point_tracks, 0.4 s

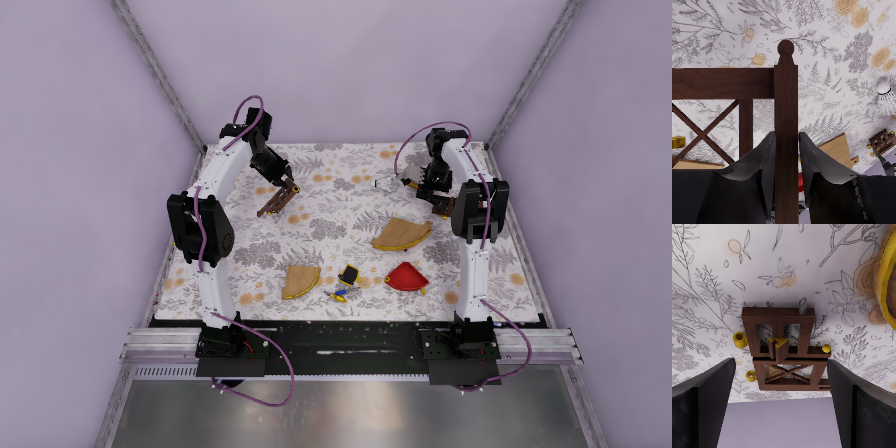R 356 -86 981, 8 54 84, 27 -82 50, 76. L -150 -133 899, 21 19 96, 68 -74 0, 18. Camera 858, -2 -51 -86
0: (450.2, 174.4, 0.880)
1: (439.9, 209.8, 0.957)
2: (442.4, 187.8, 1.005)
10: (271.3, 166.4, 0.784)
11: (291.9, 176.6, 0.899)
12: (283.6, 185.6, 0.899)

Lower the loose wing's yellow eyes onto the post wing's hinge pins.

0: (450.2, 174.4, 0.881)
1: (439.9, 209.8, 0.957)
2: (442.4, 187.8, 1.005)
10: (281.7, 160.7, 0.781)
11: (306.2, 180.2, 0.881)
12: (303.0, 185.8, 0.877)
